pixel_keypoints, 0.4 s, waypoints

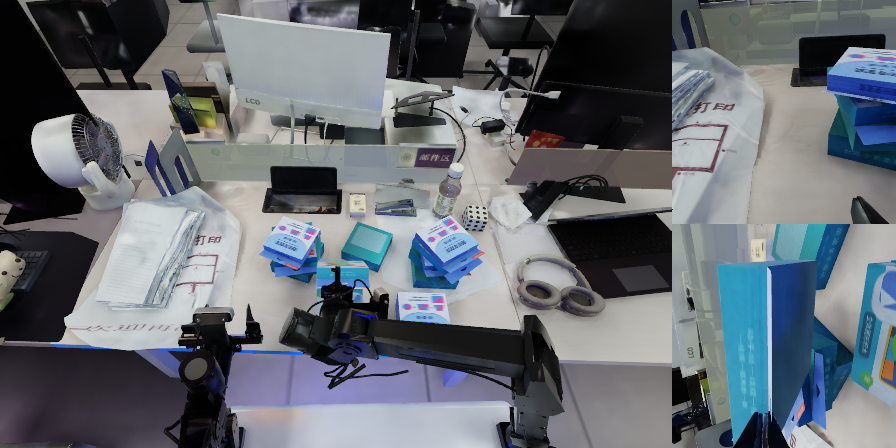R 2 130 726, 3 -39 92, -2 92 39, 2. L -243 192 773, -6 -67 74, 100 0 7, 88. Camera 858, -2 -63 -77

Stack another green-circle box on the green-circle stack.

R489676475496621489496631482 L382704500
